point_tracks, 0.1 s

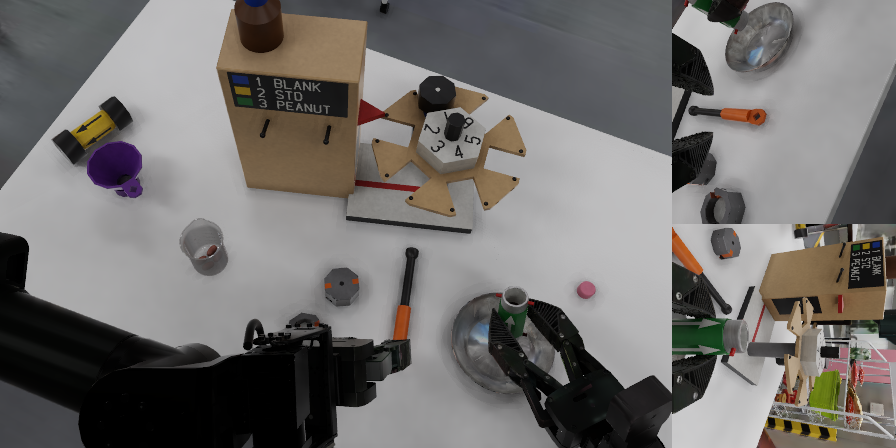R 208 104 759, -40 -68 62, 91 -38 17, 32. L 47 141 734, 37 0 93, -93 6 37, 36. Camera 826, 0 -44 -90
0: (572.4, 394.9, 0.685)
1: (490.7, 319.1, 0.755)
2: (528.0, 301.8, 0.764)
10: (338.7, 366.4, 0.623)
11: (354.1, 344.9, 0.745)
12: (400.1, 345.6, 0.724)

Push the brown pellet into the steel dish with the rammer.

0: (572.5, 394.7, 0.684)
1: (495.2, 317.0, 0.756)
2: (523.7, 303.7, 0.762)
10: (373.8, 343.5, 0.622)
11: (371.8, 330.2, 0.745)
12: (419.0, 332.8, 0.730)
